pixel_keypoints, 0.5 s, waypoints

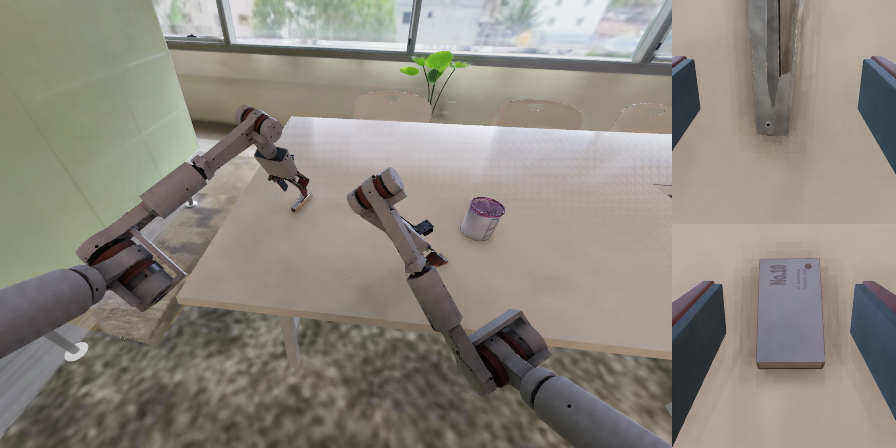R 245 76 737, 65 37 67, 38 60 -70, 48. L -126 -104 889, 19 37 91, 92 26 -30, 59. Base. Head 0 40. Camera 569, 0 -77 -64

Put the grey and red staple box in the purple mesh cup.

R572530516586538517603568510 L434407413465449422438438427 B500500500 E500499
